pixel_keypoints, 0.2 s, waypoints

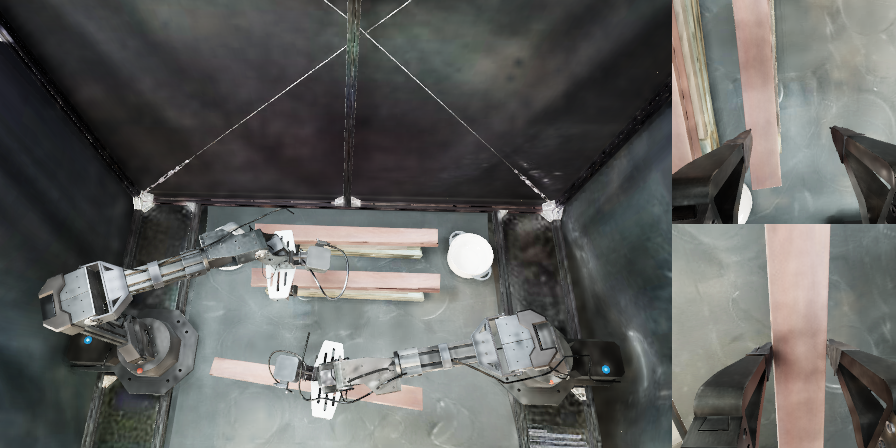R -34 350 1063, -23 37 90, 15 -90 41, 41. L -94 123 1098, 26 40 88, -3 91 -41, 62. Camera 1251, 0 -41 -91

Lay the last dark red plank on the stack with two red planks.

R503703508489728509491696504 L423554475443609476446552479
